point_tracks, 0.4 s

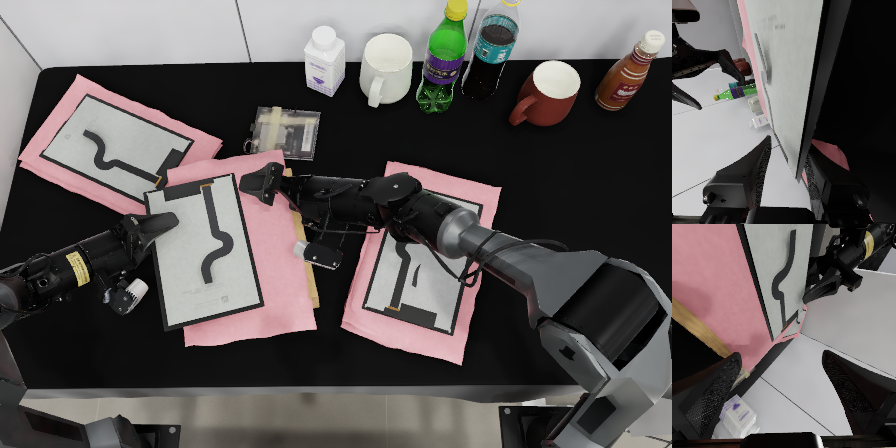R -91 -42 791, -79 -10 61, -58 -22 -78, 99. L -258 8 837, 69 -36 63, -46 45 76, 37. Camera 857, -1 -39 -92
0: (339.0, 200.5, 0.718)
1: (299.0, 204.8, 0.838)
2: (242.9, 182.8, 0.744)
10: (88.8, 261.5, 0.762)
11: (161.5, 237.3, 0.859)
12: (169.9, 220.7, 0.816)

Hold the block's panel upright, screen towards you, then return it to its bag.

0: (338.3, 202.6, 0.716)
1: (297.6, 208.0, 0.835)
2: (241.1, 186.7, 0.741)
10: (86.1, 260.9, 0.761)
11: (158.8, 236.2, 0.858)
12: (167.2, 219.8, 0.815)
